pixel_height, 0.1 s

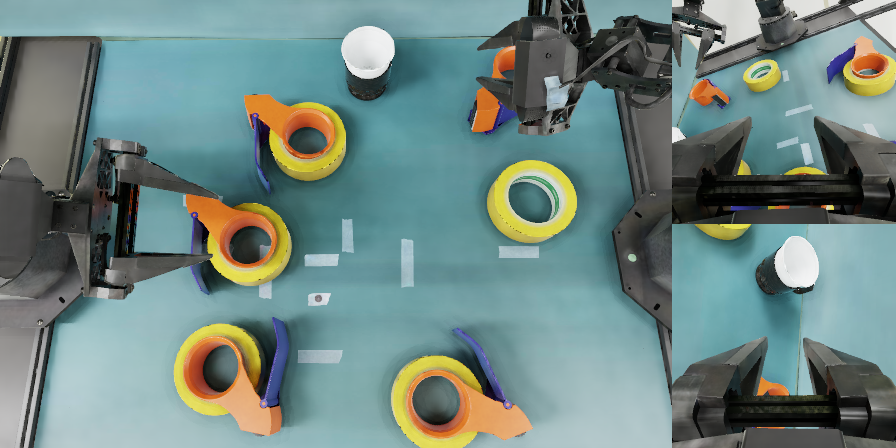R 170 498 346, -58 66 47, -7 -61 79, 30. L -157 451 129, 96 26 -4, -11 30 -95, 55. Camera 679, -4 96 28, 100 4 0

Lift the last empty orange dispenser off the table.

R494054174503495479501 L196218249502500479501
